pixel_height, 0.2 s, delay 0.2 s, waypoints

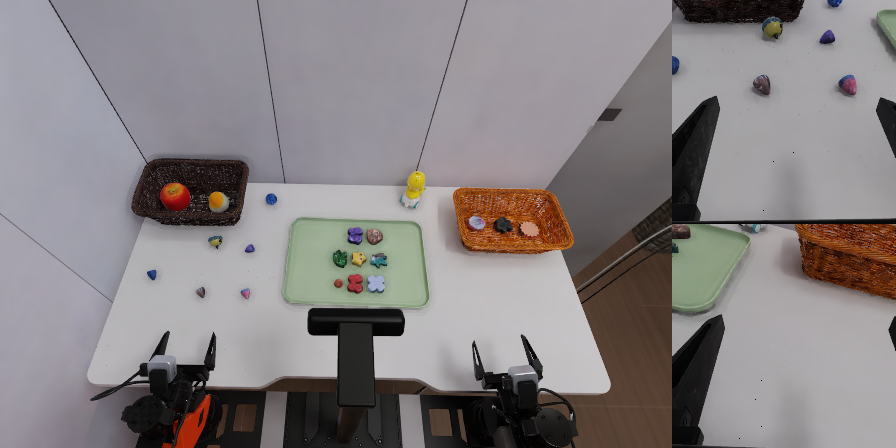R 353 775 232, -5 6 100, 98 -19 6, 94. L -299 795 247, 1 12 99, 100 -2 -1, 94. Camera 900, 1 83 56, 100 -2 0

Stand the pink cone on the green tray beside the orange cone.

L198321105478505496449
